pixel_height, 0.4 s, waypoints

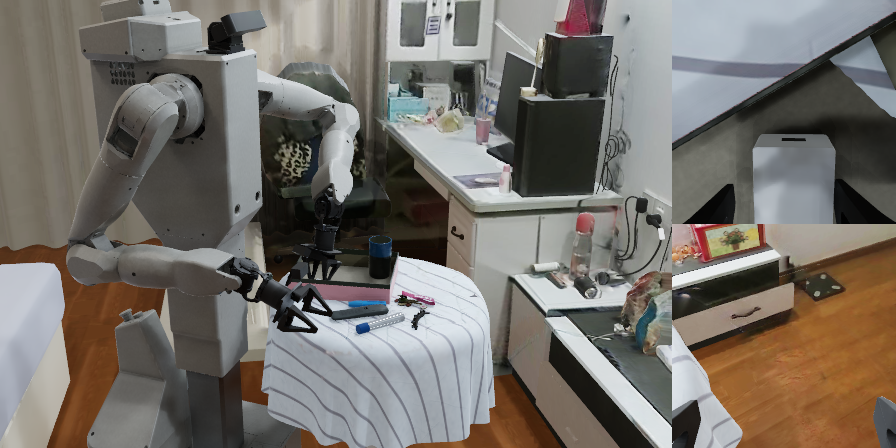R -36 758 1439, 87 36 -34, -36 0 -93, 89. L -49 840 1838, -15 96 -22, -76 3 65, 49. Camera 876, 0 34 94, 100 0 0

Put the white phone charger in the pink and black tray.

R320320118500500500500 L316281030502500502501
